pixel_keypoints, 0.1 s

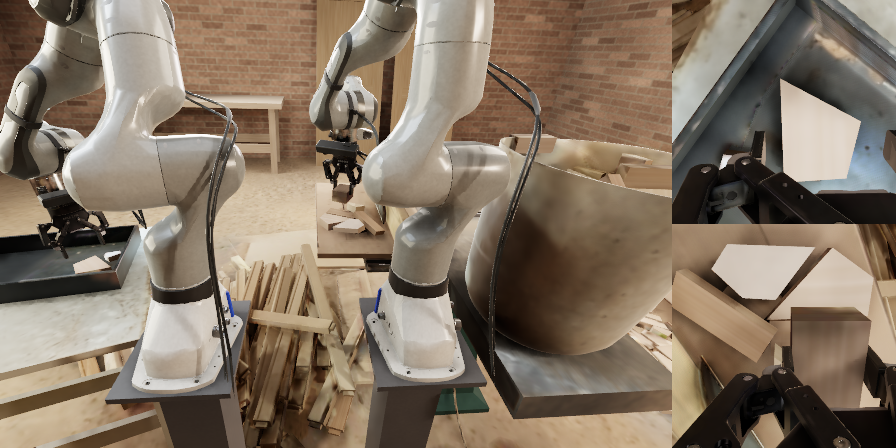R 24 -111 1104, -3 88 47, -93 -20 32, 51. L -691 75 925, 19 93 30, -61 36 -71, 85. Camera 599, 4 -88 -46

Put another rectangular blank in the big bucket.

R521380458522438464513434456 L249456492240530492287509492
